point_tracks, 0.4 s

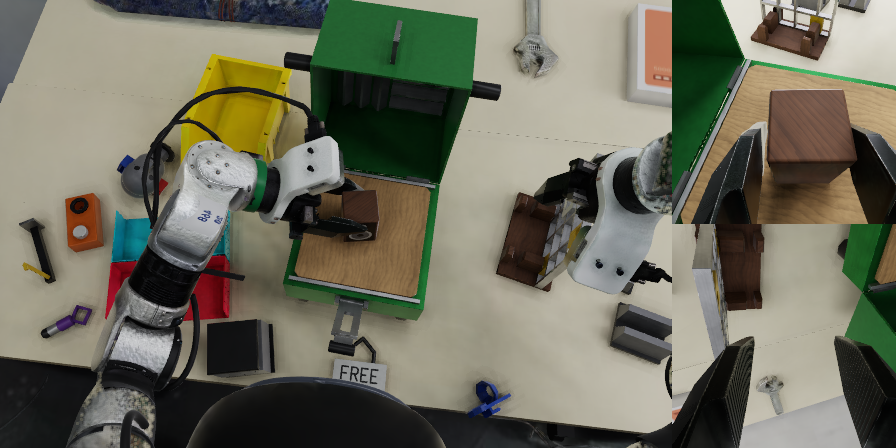R 238 -23 545, -16 10 98, -94 -33 -12, 42. L 24 -17 599, 86 16 48, 6 91 -40, 40. Camera 683, 0 -40 -92
0: (652.5, 181.0, 0.427)
1: (591.5, 212.1, 0.548)
2: (539.0, 192.2, 0.541)
10: (258.3, 189.7, 0.542)
11: (358.7, 233.7, 0.587)
12: (354.8, 186.3, 0.611)

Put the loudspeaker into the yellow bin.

0: (652.6, 181.0, 0.427)
1: (590.8, 211.8, 0.548)
2: (539.7, 192.4, 0.541)
10: (252.8, 185.0, 0.532)
11: (355.6, 223.6, 0.580)
12: (351.6, 184.4, 0.600)
